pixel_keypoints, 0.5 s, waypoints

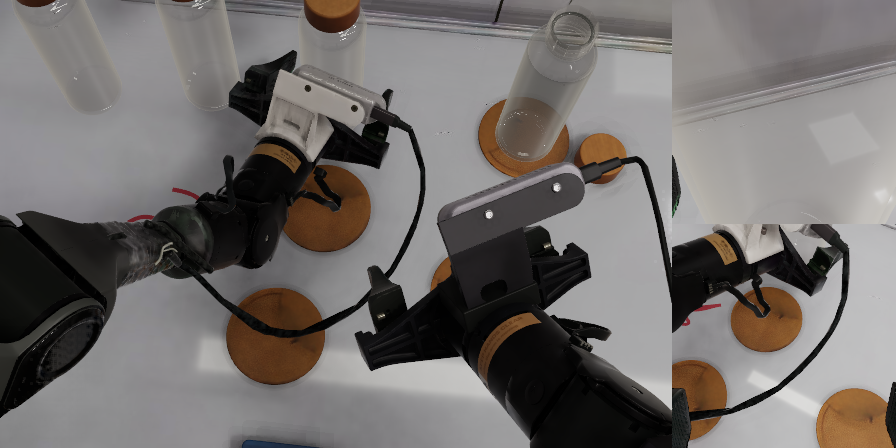R 73 27 641, -29 -37 88, 92 -36 15, 83. L 1 -146 893, 40 -67 63, 91 39 -16, 100. Camera 855, 0 -35 -94

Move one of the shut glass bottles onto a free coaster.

R673673499538590500658518498 L449395500531306504469268495
